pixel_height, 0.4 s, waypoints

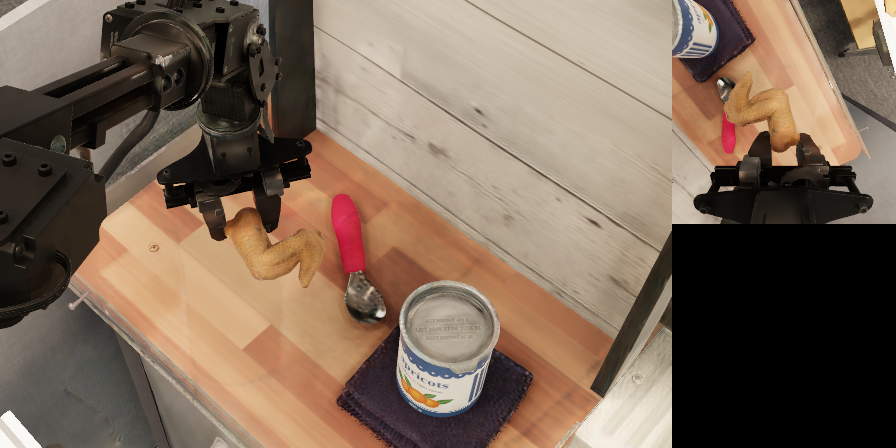R -65 527 401, -1 100 -2, -96 -1 -28, 23. Camera 638, 0 80 60, 100 0 0

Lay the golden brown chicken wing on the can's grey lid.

R370249114500503500477
